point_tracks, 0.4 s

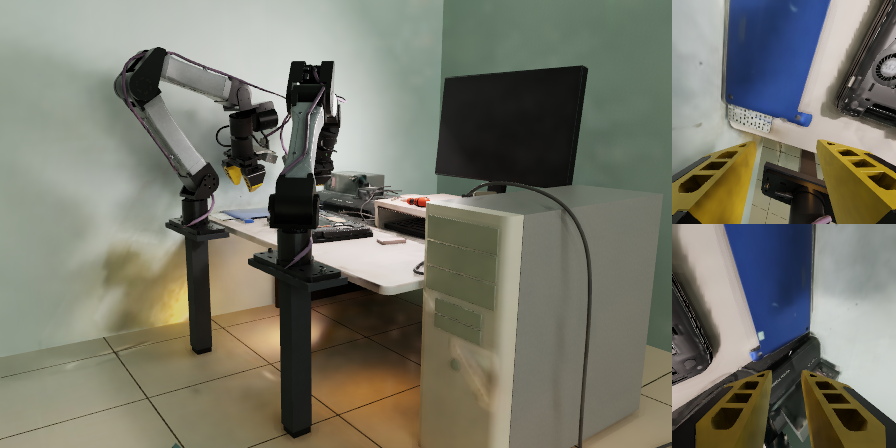R -65 -130 1573, -25 63 74, -30 -77 56, 29. L -245 -107 1487, -2 88 47, 71 34 -61, 61. Camera 278, 0 -98 -19
0: (322.9, 147.3, 1.484)
1: (315.6, 184.5, 1.559)
2: (310.9, 172.0, 1.586)
10: (241.7, 141.5, 1.430)
11: (253.7, 188.7, 1.462)
12: (235.2, 179.7, 1.511)

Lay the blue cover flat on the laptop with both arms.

0: (318.1, 168.1, 1.511)
1: (311.2, 205.3, 1.580)
2: (306.3, 193.6, 1.609)
10: (238.6, 139.9, 1.425)
11: (250.1, 185.5, 1.477)
12: (226.5, 175.9, 1.506)
